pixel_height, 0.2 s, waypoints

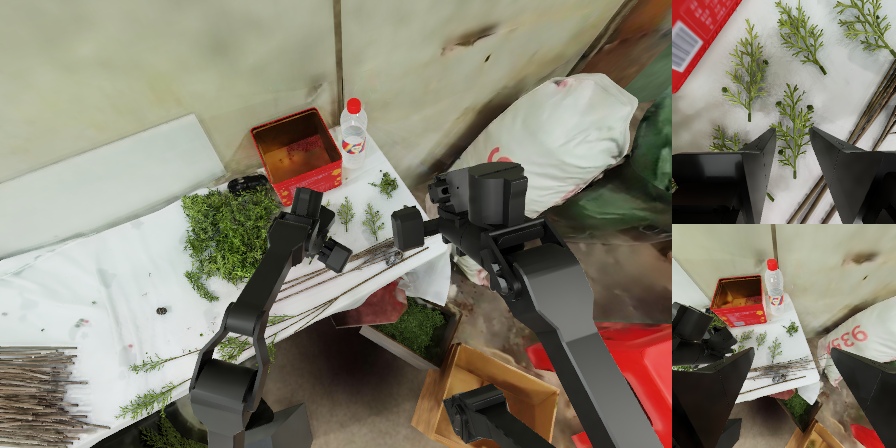R 165 493 263, -18 67 72, 97 -1 25, 86. L -43 753 288, 19 93 31, 85 0 -53, 36. Camera 769, 0 91 42, 100 0 0

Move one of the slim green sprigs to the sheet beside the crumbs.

R431204277 L320244016500500500493
